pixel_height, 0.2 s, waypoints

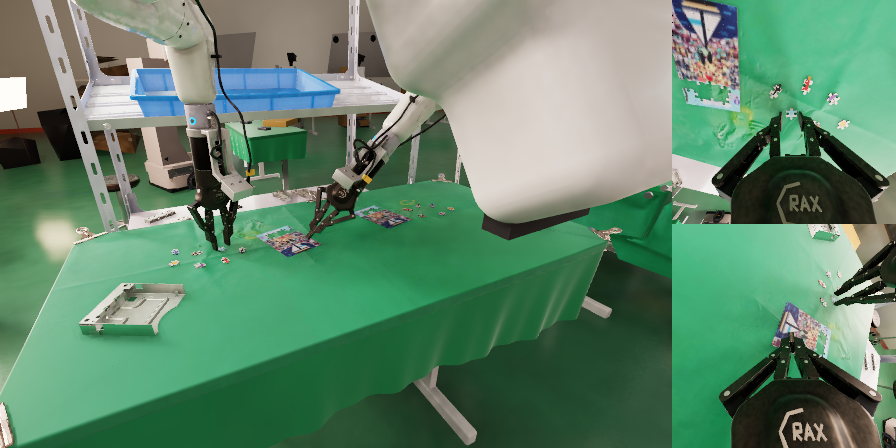R -61 355 745, -63 71 -31, -76 -50 41, 0. L -268 363 716, 0 100 0, -62 0 -79, 30. Camera 381, 0 40 92, 100 0 0

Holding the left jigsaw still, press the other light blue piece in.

R310235025500500500500 L220245013501499500501
